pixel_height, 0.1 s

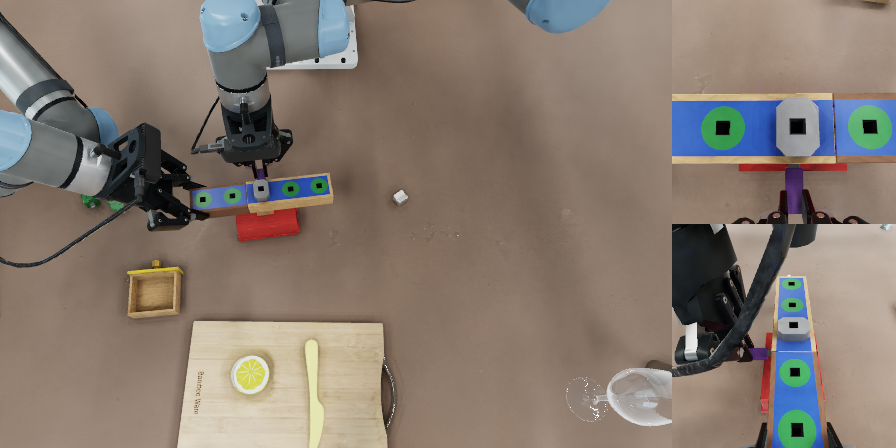R -206 705 340, 64 76 10, 15 0 -99, 49. L -112 728 420, 2 99 -16, -99 0 -16, 15. Camera 803, 4 92 39, 100 -4 0

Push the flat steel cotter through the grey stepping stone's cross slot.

R201202099500500500459 L261172075500500500485
